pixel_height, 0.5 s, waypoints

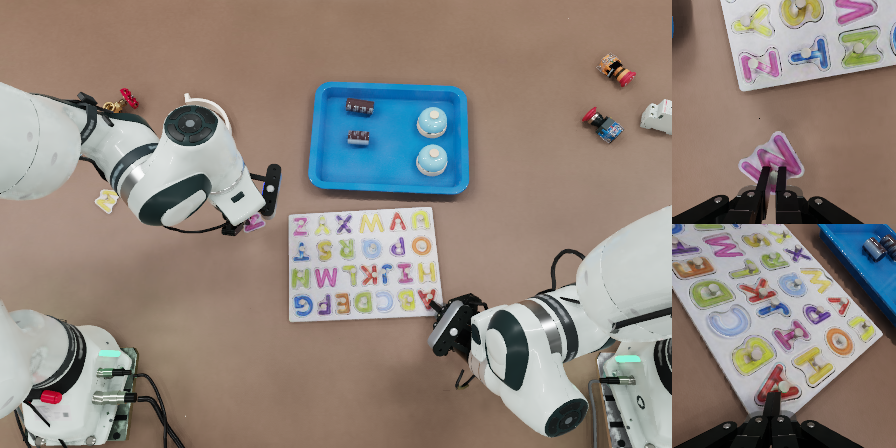R 166 1021 215, -34 73 60, 54 -37 76, 0. L -207 967 382, 2 100 0, -14 0 -99, 9. Camera 1043, -3 93 35, 100 3 0

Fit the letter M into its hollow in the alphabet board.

R438310010499500500499 L284243069499449502491
